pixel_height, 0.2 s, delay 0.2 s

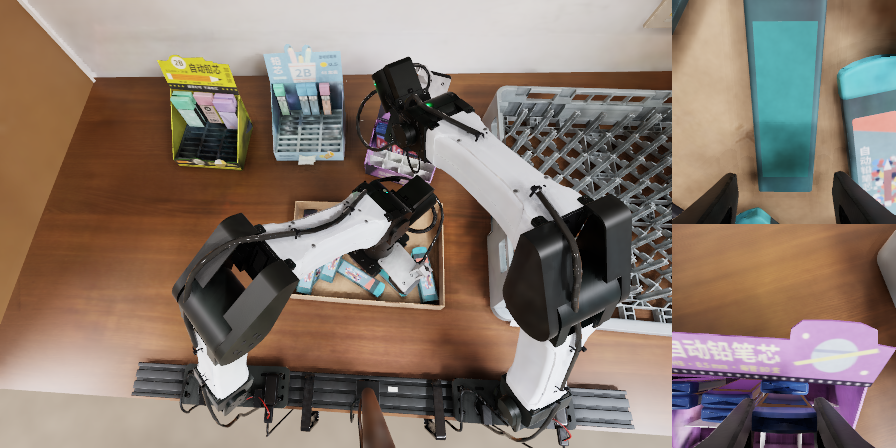R 120 595 434, 22 78 59, 94 0 -35, 30. L 33 716 212, 1 100 2, -72 2 -69, 44. Camera 750, -7 93 37, 100 7 0

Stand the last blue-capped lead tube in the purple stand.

R419131147499500500490 L377257035500500500499
